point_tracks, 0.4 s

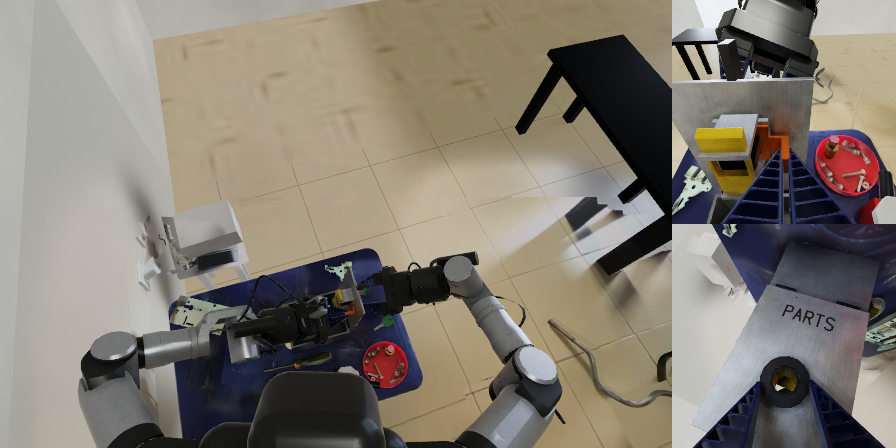R 63 193 1114, -83 20 52, 19 98 -8, 46. L 28 235 1089, 90 -8 44, 28 86 -43, 7. Camera 1272, 1 -46 -89
0: (400.2, 290.8, 1.051)
1: (357.1, 283.8, 1.116)
2: (361.8, 308.3, 1.111)
10: (304.1, 322.0, 1.037)
11: (348.2, 318.6, 1.083)
12: (345.2, 308.9, 1.095)

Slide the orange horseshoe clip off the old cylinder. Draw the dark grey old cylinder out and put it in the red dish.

0: (400.3, 291.0, 1.051)
1: (358.8, 292.1, 1.115)
2: (360.3, 300.0, 1.113)
10: (306.5, 329.4, 1.029)
11: (350.6, 325.0, 1.076)
12: (348.3, 317.6, 1.085)
